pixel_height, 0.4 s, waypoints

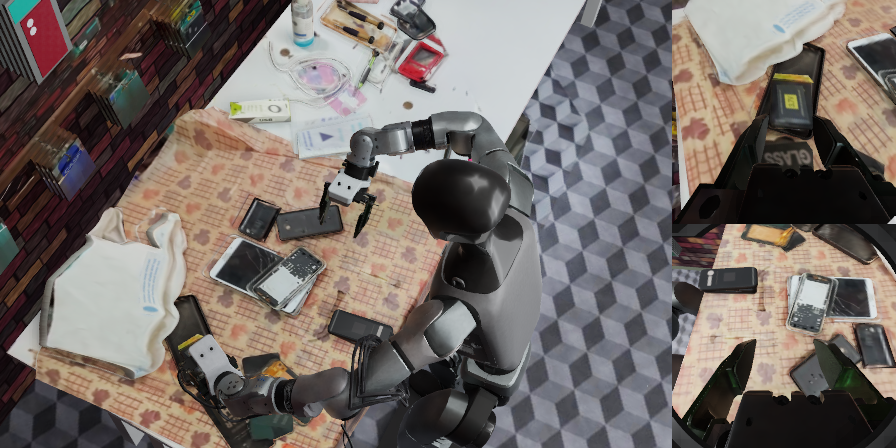R 7 1600 936, -30 71 -64, -90 1 43, 65. L -239 1644 665, -45 65 61, 79 -1 61, 48. Camera 1684, 0 86 51, 100 0 0

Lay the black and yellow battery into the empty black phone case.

R339226084500500500499 L206367039500499500488
